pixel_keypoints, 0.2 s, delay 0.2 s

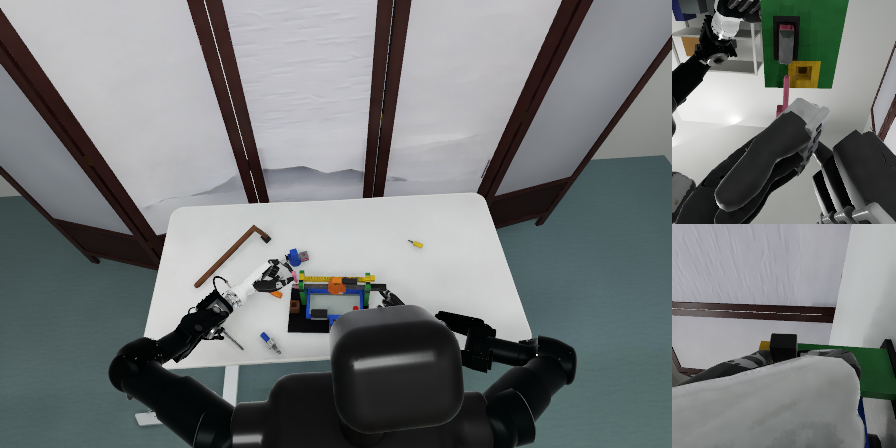R 130 189 1173, -47 -80 37, -6 45 89, 22, tips -18 141 185, -14 179 189, -25 143 149, -46 148 144, -68 151 138. L -122 145 1124, 98 -9 -18, 3 -81 58, 11, tips 45 123 188, 46 177 194, 49 130 148, 69 134 140, 89 138 129. Camera 1182, -1 -57 -82

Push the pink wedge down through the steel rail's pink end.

R565649500544594508544597492t500499500i500500500 L418584508459575505458585511t500500500i500500500m500500500
